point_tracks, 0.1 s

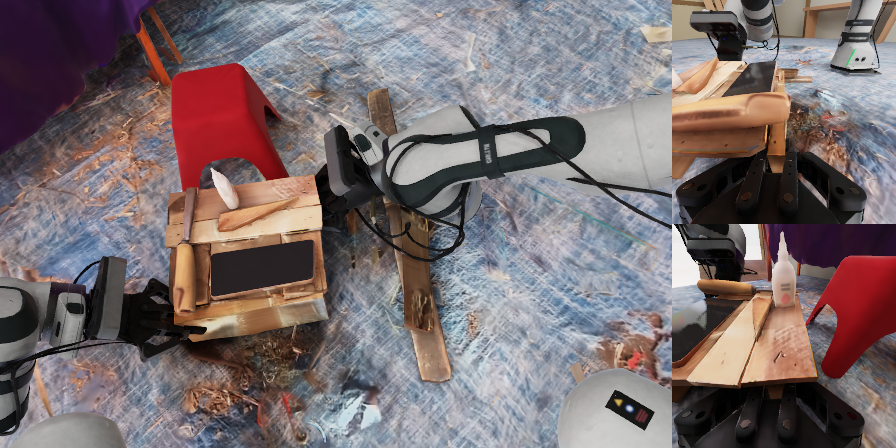R -66 -18 938, -79 39 48, -11 -85 51, 24. L -231 166 848, 86 17 48, 12 85 -51, 23. Camera 856, -8 -50 -86
0: (352.4, 187.1, 0.881)
1: (301.5, 224.7, 0.927)
2: (299.7, 204.6, 0.950)
10: (121.7, 317.1, 0.790)
11: (197.6, 335.4, 0.837)
12: (198.2, 310.7, 0.859)

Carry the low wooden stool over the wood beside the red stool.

0: (352.5, 187.1, 0.881)
1: (301.0, 219.1, 0.933)
2: (300.2, 210.0, 0.943)
10: (120.3, 317.2, 0.788)
11: (196.5, 328.8, 0.842)
12: (196.7, 317.4, 0.852)
